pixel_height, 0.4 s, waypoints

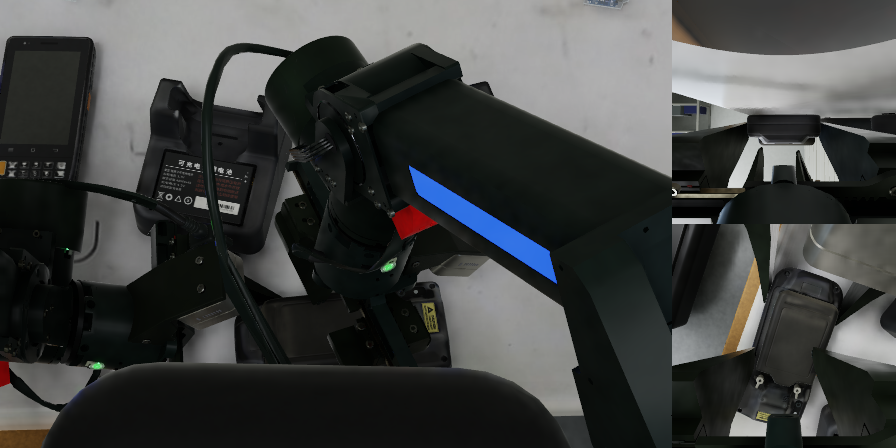R -5 795 382, -17 99 -4, -40 -3 92, 47. L -51 834 385, 89 44 9, -10 -1 99, 68. Camera 849, 0 87 50, 100 0 0

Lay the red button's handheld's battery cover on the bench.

R308315055495530507517 L269345015500500500459
